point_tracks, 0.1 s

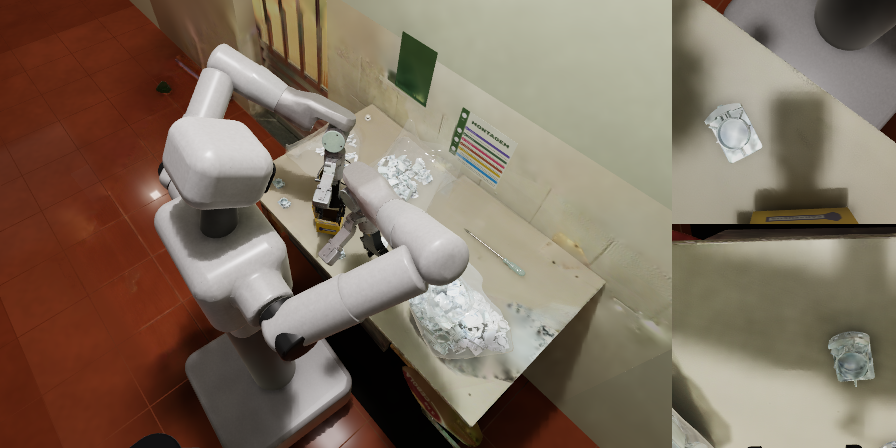R 109 90 1150, 20 64 74, -58 -53 61, 42. L -18 -23 1249, -8 81 59, -98 -17 11, 43. Camera 1127, 1 -56 -83
0: (370.5, 229.0, 1.061)
1: (384.0, 263.9, 1.131)
2: (369.2, 250.6, 1.169)
10: (332.6, 180.6, 1.178)
11: (319.3, 214.2, 1.252)
12: (340.2, 217.8, 1.245)

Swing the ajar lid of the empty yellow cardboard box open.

0: (370.5, 229.0, 1.061)
1: (383.9, 263.8, 1.131)
2: (369.3, 250.6, 1.169)
10: (331.8, 183.8, 1.175)
11: (318.6, 217.4, 1.248)
12: (339.2, 221.0, 1.241)
